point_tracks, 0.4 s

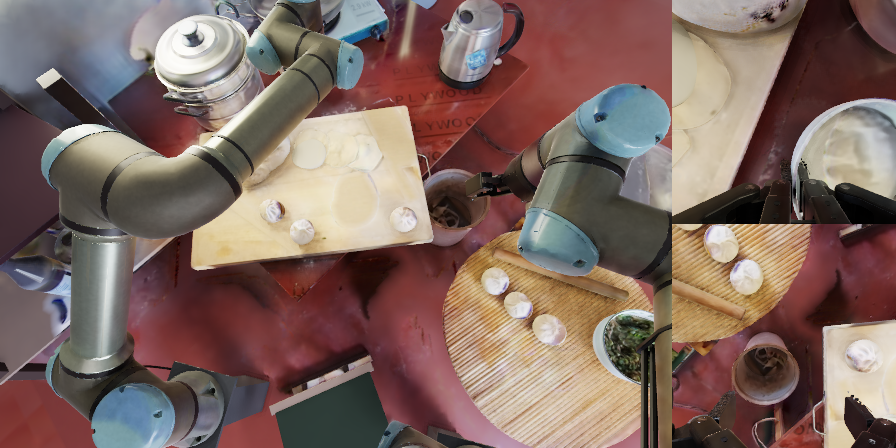R 302 -53 664, 3 17 99, -100 0 3, 87. L -52 -365 969, 6 28 96, -46 -84 27, 6. Camera 852, -12 -37 -92
0: (530.5, 176.6, 0.545)
1: (526.6, 195.8, 0.662)
2: (468.5, 196.0, 0.665)
10: (311.4, 58.4, 0.854)
11: (314.9, 86.6, 0.972)
12: (319.2, 93.8, 0.965)

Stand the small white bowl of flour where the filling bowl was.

0: (530.5, 176.5, 0.545)
1: (526.7, 195.7, 0.662)
2: (468.5, 195.9, 0.665)
10: (312.3, 58.0, 0.847)
11: (316.3, 87.3, 0.965)
12: (319.6, 92.8, 0.960)
